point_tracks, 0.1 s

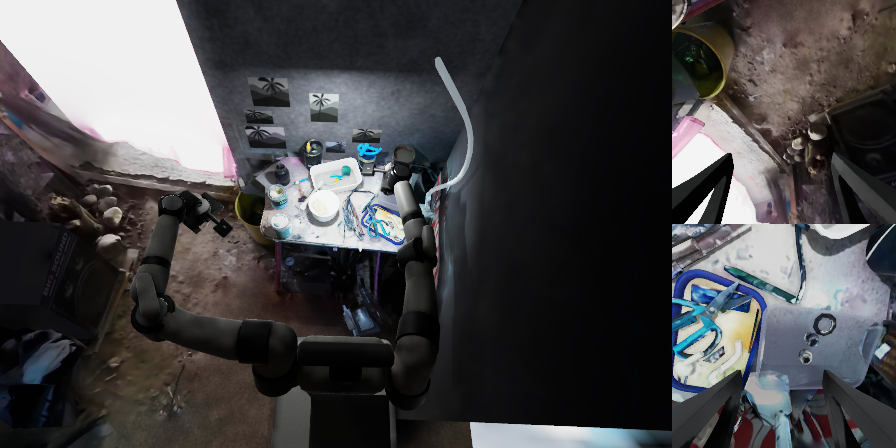R 191 -138 1367, -7 31 95, 21 -93 31, 59. L -417 -11 1190, -20 34 92, -59 71 -39, 70. Camera 1292, 2 -46 -89
0: (395.6, 171.6, 1.253)
1: (386.6, 195.9, 1.355)
2: (390.2, 176.4, 1.380)
10: (199.5, 205.8, 1.080)
11: (194.3, 230.5, 1.173)
12: (214.9, 210.6, 1.208)

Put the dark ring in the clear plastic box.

0: (395.3, 171.5, 1.252)
1: (386.4, 195.6, 1.355)
2: (390.0, 176.0, 1.379)
